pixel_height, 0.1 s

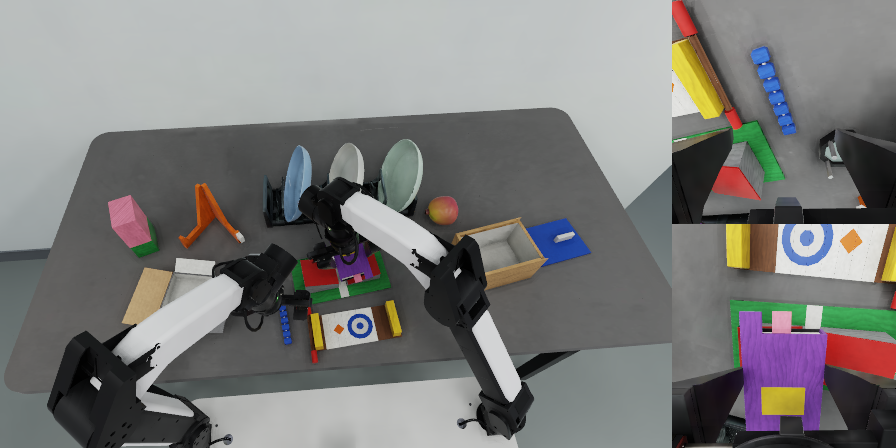R 30 782 419, 15 99 6, -95 16 -25, 72. L -133 805 312, 4 98 19, -100 3 8, 85. Camera 878, 0 83 55, 100 1 0

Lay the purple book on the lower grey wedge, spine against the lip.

R357262077501502488485 L276314055480473501501
